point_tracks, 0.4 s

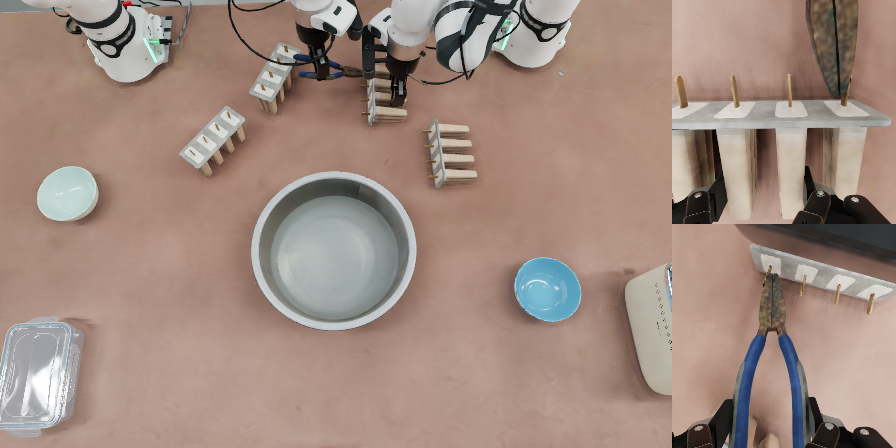R -44 -376 1112, 2 32 95, 28 91 -31, 65. L 146 -331 1178, -3 32 95, 0 -95 32, 61. Camera 1042, -3 -32 -95
0: (314.0, 30.7, 0.998)
1: (312.7, 52.2, 1.125)
2: (322.2, 80.9, 1.099)
10: (401.5, 62.5, 1.065)
11: (393.1, 79.5, 1.191)
12: (394.4, 107.0, 1.165)

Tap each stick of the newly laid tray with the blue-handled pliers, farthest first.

0: (309.5, 22.8, 0.981)
1: (309.6, 48.0, 1.106)
2: (317.4, 73.1, 1.083)
10: (402.4, 62.9, 1.066)
11: (394.1, 85.3, 1.188)
12: (395.0, 101.2, 1.173)
